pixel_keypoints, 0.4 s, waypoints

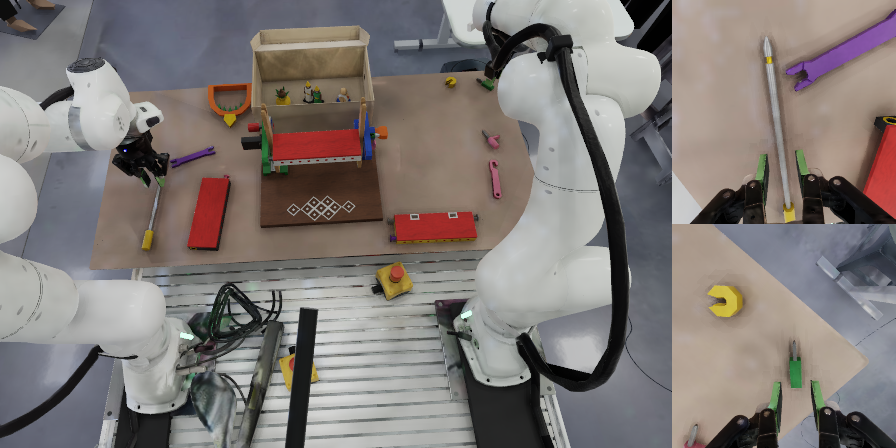R 470 -438 1198, 1 44 90, 68 -66 32, 34. L -479 -113 1051, 1 58 82, 100 -1 -1, 29. Camera 939, -1 -43 -90

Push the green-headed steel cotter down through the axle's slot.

R667245523649299522657287520 L305398524331446521315446521
